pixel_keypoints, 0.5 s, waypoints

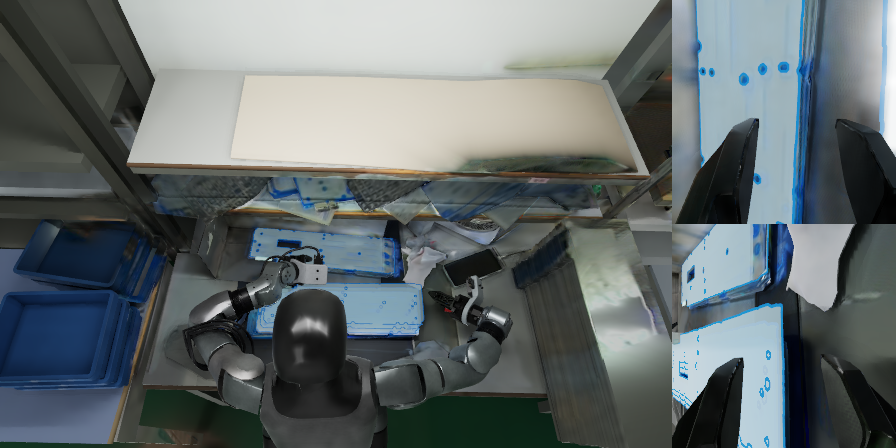R 263 194 1069, -70 -27 66, 53 43 73, 37. L -72 120 1095, 39 2 92, -8 100 1, 38. Camera 1084, 2 -49 -87

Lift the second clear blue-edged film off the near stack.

R640637499595603497603614502 L451573476473585478474549478
